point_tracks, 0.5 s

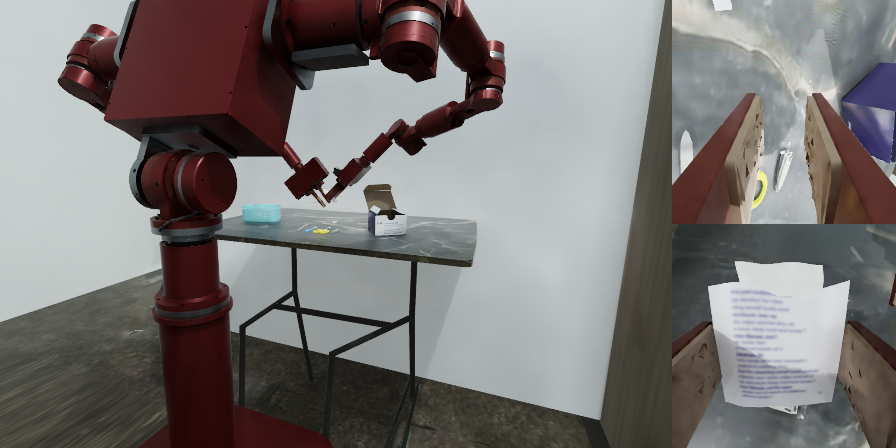R -11 -93 1114, -67 67 32, 27 -17 95, 45. L -38 -77 1219, 61 79 3, 76 -57 -31, 16. Camera 232, 0 -98 -18
0: (358.6, 167.9, 1.076)
1: (329.5, 195.9, 1.084)
2: (335.2, 194.0, 1.145)
10: (304.0, 174.5, 1.216)
11: (329.0, 198.8, 1.213)
12: (321.3, 204.9, 1.224)

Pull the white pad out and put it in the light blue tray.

0: (359.4, 168.2, 1.076)
1: (330.9, 196.1, 1.090)
2: (335.9, 194.5, 1.140)
10: (294.9, 153.1, 1.149)
11: (322.7, 176.1, 1.133)
12: (315.7, 183.4, 1.144)
